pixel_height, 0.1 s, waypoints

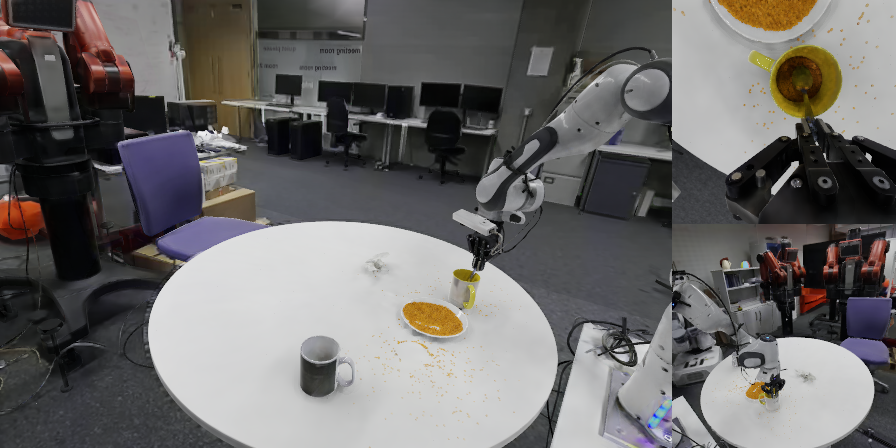R 474 559 1063, -7 100 -3, -46 0 89, 13. Camera 677, 2 38 92, 100 -5 0

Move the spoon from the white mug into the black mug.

R479265121500500500487
